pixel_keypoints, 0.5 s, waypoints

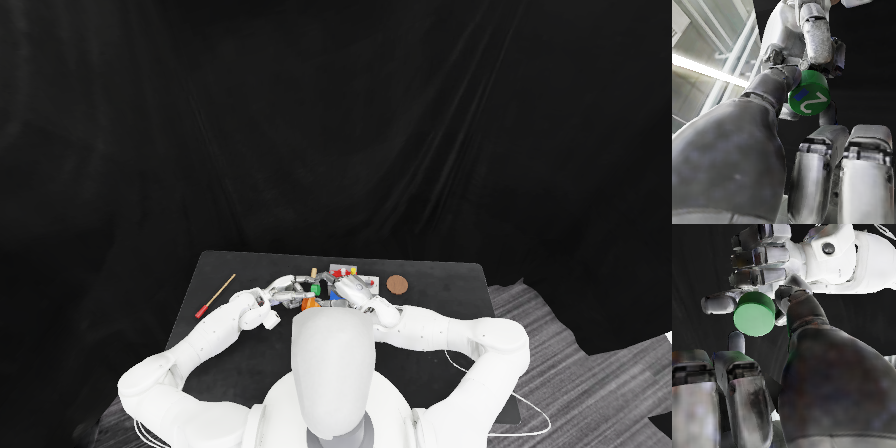R -53 208 1067, -88 11 47, 2 98 -18, 48, tips -38 -65 203, -37 -123 202, -19 -75 100, -1 -79 94, 18 -86 82. L -68 211 1071, 96 10 -27, 29 -32 90, 31, tips -45 75 198, -44 117 198, -27 76 99, -7 78 93, 13 87 85. Camera 1209, 0 -64 -77

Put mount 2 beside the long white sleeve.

R529597483493579486493617484t500499500i500501500 L432572525465590564464599576t500499500
